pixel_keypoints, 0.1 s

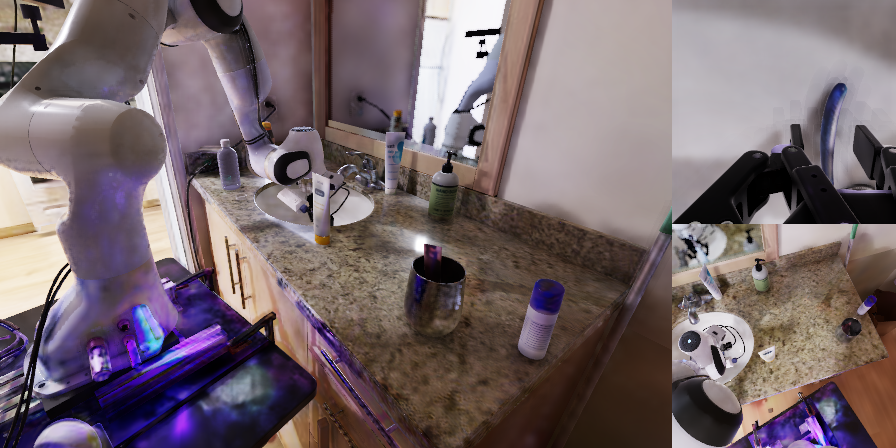R -41 35 1066, 14 85 50, -52 -37 77, 43. Camera 387, 1 -90 -44

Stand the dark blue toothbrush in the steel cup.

R481470506492523510484513503
